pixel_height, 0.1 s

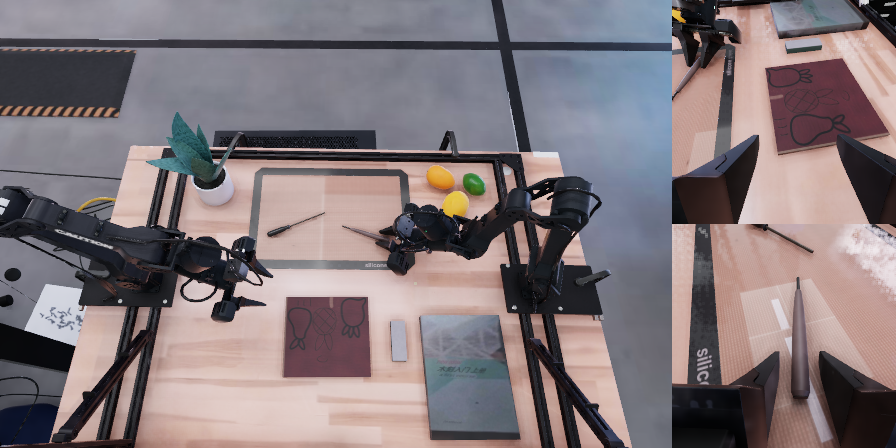R 123 989 434, -76 59 28, 34 -1 94, 28. L -151 878 265, 78 61 -14, -17 0 -99, 60. Camera 1001, 0 90 43, 100 -1 0

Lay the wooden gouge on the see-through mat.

R382239012500500500501 L264290123500500500499
